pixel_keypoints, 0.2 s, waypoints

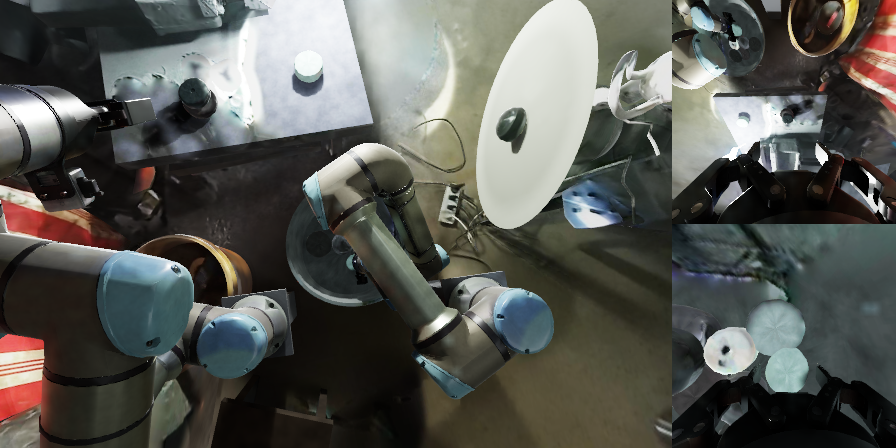R 77 144 1287, -11 14 98, 6 99 -14, 87. L -309 -155 489, -7 -38 92, -99 13 -2, 87. Camera 1369, 0 -12 -99

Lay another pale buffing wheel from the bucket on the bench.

R527557502520540502522579503 L223349500239342500320327500
